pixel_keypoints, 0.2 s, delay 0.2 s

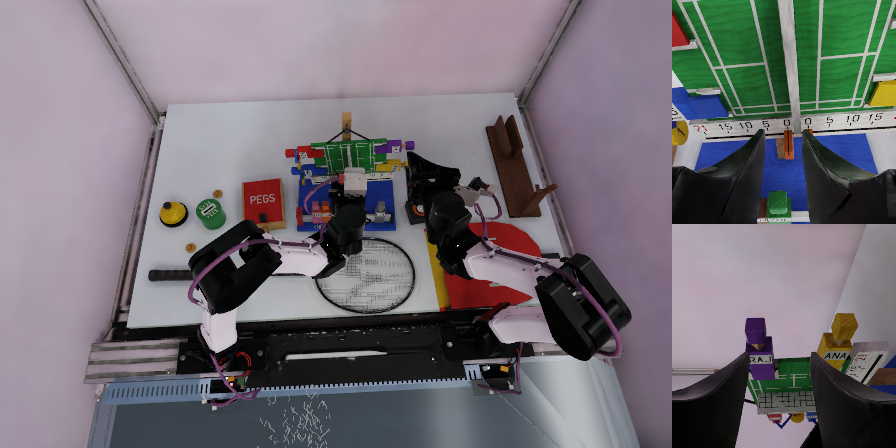R 174 -137 920, -3 -87 49, 5 49 87, 46. L 27 -100 975, 1 -87 49, 100 1 0, 26. Camera 978, -2 -47 -88

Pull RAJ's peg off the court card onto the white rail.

R583473495578391496574416490 L512490499522424495502424496
